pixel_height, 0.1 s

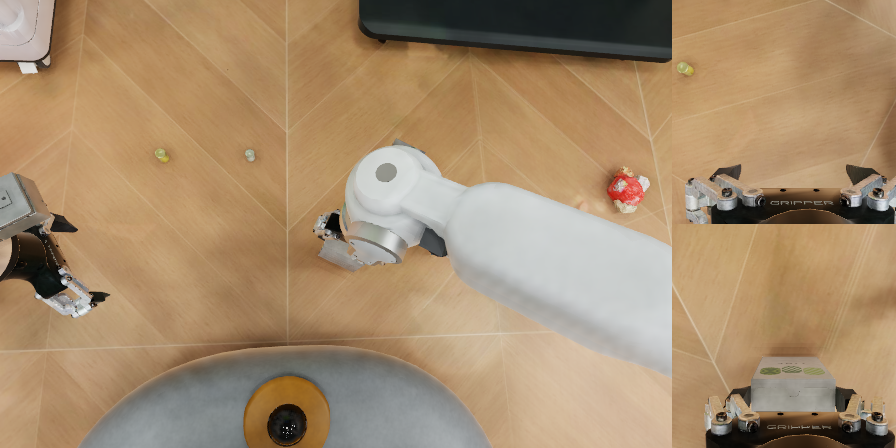R 94 666 111, -1 100 -1, 91 0 -42, 74. L -264 598 72, 12 99 7, 51 0 -86, 101. Camera 776, 11 97 22, 99 -11 0

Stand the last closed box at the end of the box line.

R367242111501489499495 L093262177500500500501
